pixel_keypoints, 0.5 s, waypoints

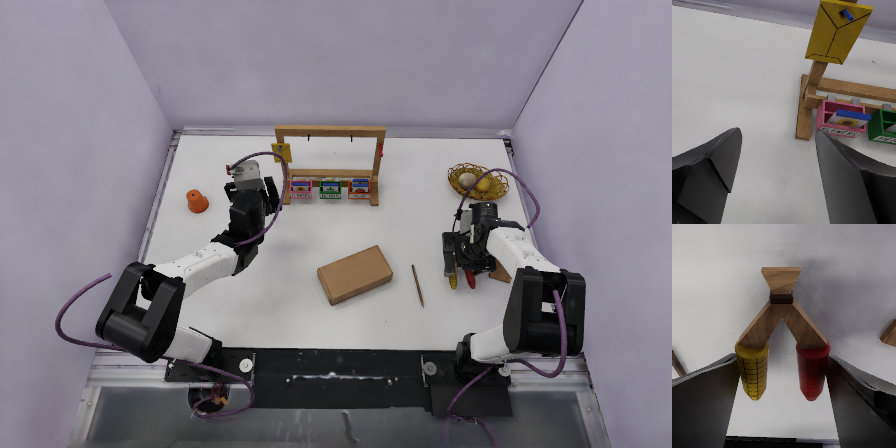R 333 123 1004, 0 29 96, 100 -1 1, 67. L -199 -88 976, -9 -73 68, 99 -14 -2, 64. Camera 974, 1 -50 -87

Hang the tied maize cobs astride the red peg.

R625540474596533482624534482 L402525487420482514386498507
